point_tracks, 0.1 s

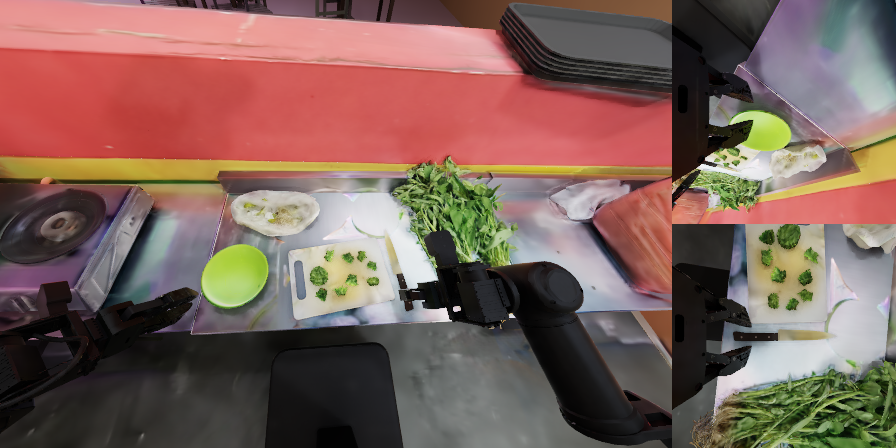R 216 194 576, -9 31 95, 99 -11 13, 39. L -360 193 509, 35 -2 94, 59 -78 -23, 36. Camera 640, 6 -49 -87
0: (435.3, 292.7, 0.462)
1: (402.0, 293.6, 0.572)
2: (421.4, 290.5, 0.580)
10: (131.2, 323.7, 0.397)
11: (197.8, 292.9, 0.502)
12: (188.4, 308.3, 0.516)

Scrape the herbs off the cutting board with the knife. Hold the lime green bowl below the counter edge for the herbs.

0: (435.5, 291.2, 0.463)
1: (402.4, 292.3, 0.573)
2: (421.6, 289.2, 0.581)
10: (131.7, 325.4, 0.397)
11: (198.2, 294.9, 0.503)
12: (188.6, 310.1, 0.516)
